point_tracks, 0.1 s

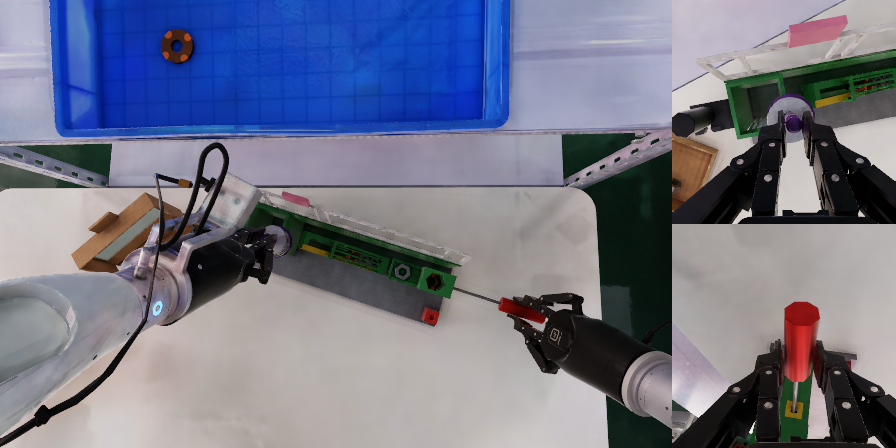R 293 138 739, -24 -18 96, -28 95 11, 22. L -100 19 653, 28 -19 94, 87 46 -17, 12. Camera 870, -11 -10 -99
0: (572.0, 340.9, 0.624)
1: (522.1, 297.3, 0.736)
2: (513.7, 321.4, 0.741)
10: (221.9, 259.0, 0.540)
11: (275.2, 242.4, 0.650)
12: (256.2, 232.0, 0.655)

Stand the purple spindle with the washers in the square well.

0: (571.8, 340.8, 0.624)
1: (519.8, 303.5, 0.737)
2: (515.7, 315.1, 0.740)
10: (216.7, 253.3, 0.542)
11: (264.7, 232.8, 0.653)
12: (252.4, 227.3, 0.656)
